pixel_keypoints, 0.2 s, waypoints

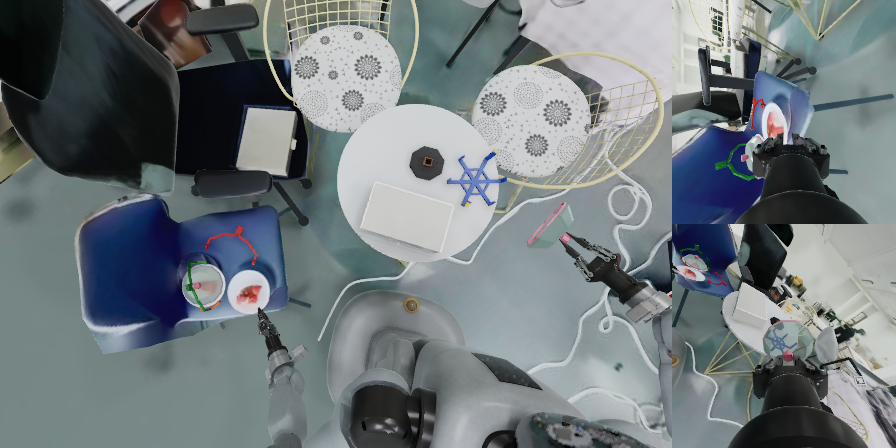R 594 38 944, -47 -66 59, 40 -75 -52, 24. L -273 315 1329, -44 -62 65, 31 57 76, 20. Camera 1141, 0 -12 -99

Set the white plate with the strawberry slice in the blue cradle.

R771573500726526494732517507 L435669502426631496424627507
